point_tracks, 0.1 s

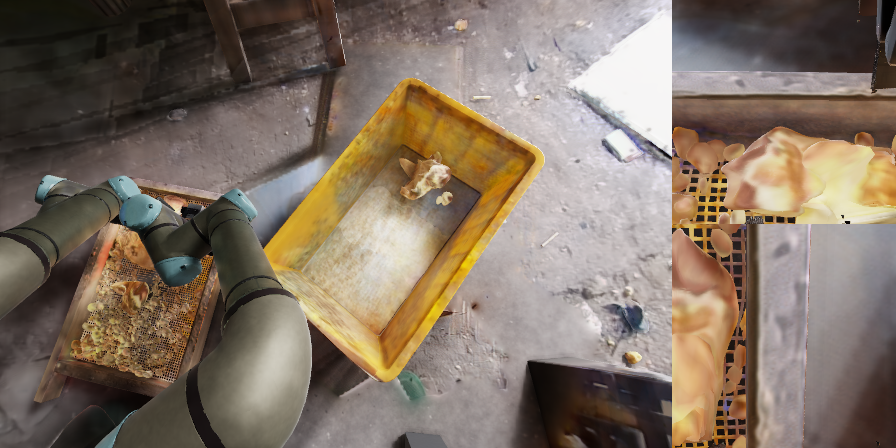R -351 87 907, 13 35 93, 97 16 -19, 60. L -469 11 944, 74 30 60, -21 95 -23, 31. Camera 967, -6 -26 -96
0: (191.6, 241.4, 0.796)
1: (202.4, 251.5, 0.914)
2: (227.1, 256.3, 0.899)
10: (135.7, 214.9, 0.872)
11: (177.7, 235.8, 0.938)
12: (183.1, 219.8, 0.950)

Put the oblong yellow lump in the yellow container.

0: (196.4, 249.0, 0.818)
1: (206.4, 258.0, 0.937)
2: (230.4, 262.8, 0.922)
10: (135.4, 216.2, 0.877)
11: (177.4, 236.7, 0.943)
12: (182.6, 221.0, 0.954)
